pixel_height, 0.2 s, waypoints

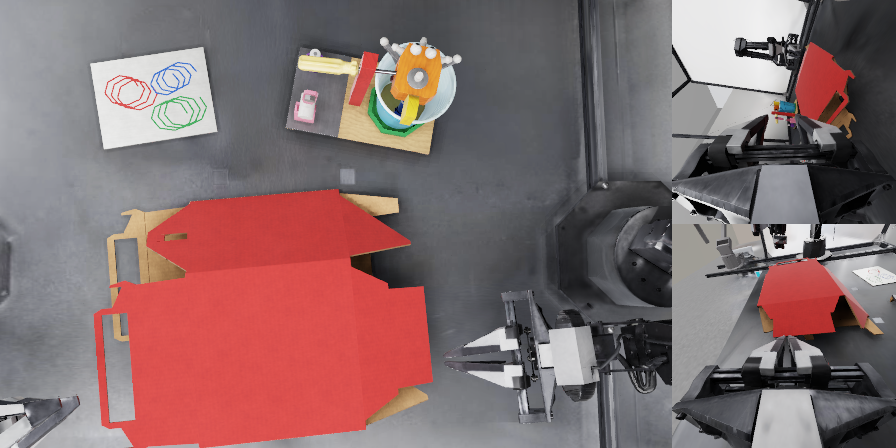R 196 782 -119, -93 35 -13, -10 11 99, 3. L -236 685 -149, 94 6 33, 0 98 -18, 46. Camera 867, 7 100 6, 100 -7 0

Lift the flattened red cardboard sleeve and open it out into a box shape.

R453357074506504499499 L064399153506511504501
